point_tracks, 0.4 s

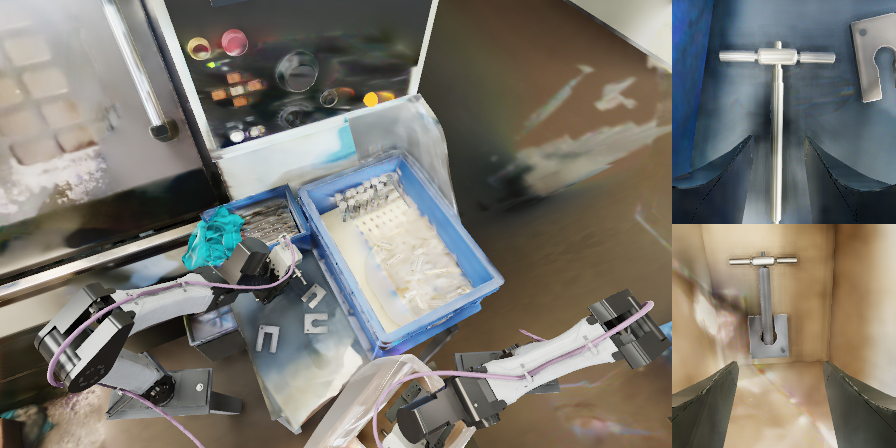R 171 412 828, -32 64 70, -68 -67 30, 64. L -148 155 991, 52 5 85, 57 72 -39, 37. Camera 1068, 0 -46 -89
0: (444.7, 399.1, 0.744)
1: (430.7, 433.2, 0.816)
2: (401.5, 401.0, 0.841)
10: (244.2, 289.0, 0.889)
11: (284.0, 293.2, 0.980)
12: (272.6, 275.9, 1.002)

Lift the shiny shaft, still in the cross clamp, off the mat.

0: (454.2, 397.6, 0.688)
1: (431.1, 432.4, 0.761)
2: (400.6, 398.2, 0.778)
10: (244.1, 289.6, 0.893)
11: (283.4, 294.2, 0.984)
12: (272.4, 276.8, 1.006)
